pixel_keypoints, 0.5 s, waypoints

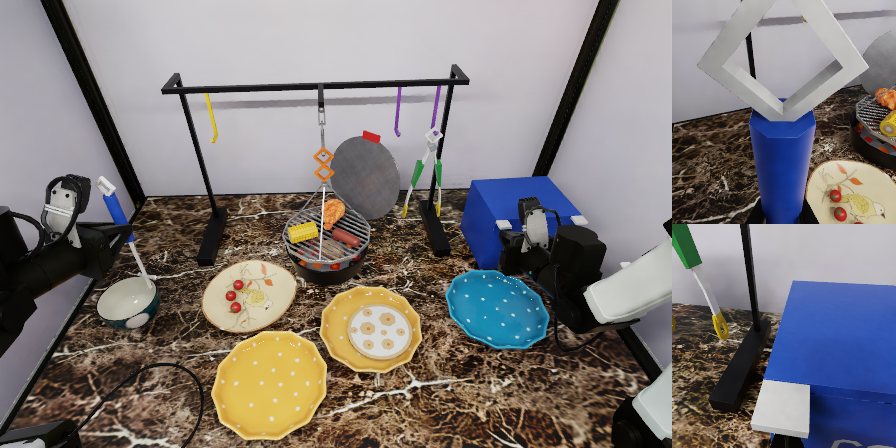R 350 25 791, -20 -45 87, 98 -14 15, 0. L -357 10 629, 33 -41 85, 94 21 -27, 18. Camera 659, -2 -76 -65

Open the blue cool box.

R710525477665482478674480478 L217563500294511502279505499
